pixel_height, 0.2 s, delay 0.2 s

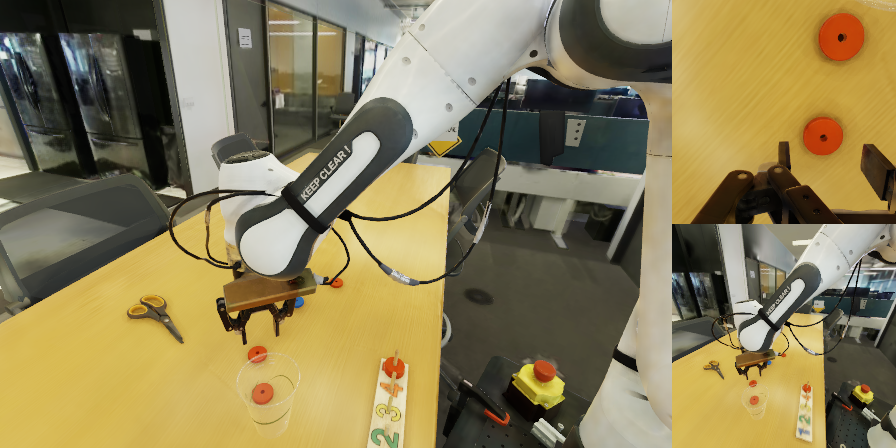R -127 469 473, -1 100 0, -92 0 -39, 53. Camera 532, 2 44 90, 100 -4 0

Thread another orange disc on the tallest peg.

R255340045499500499501
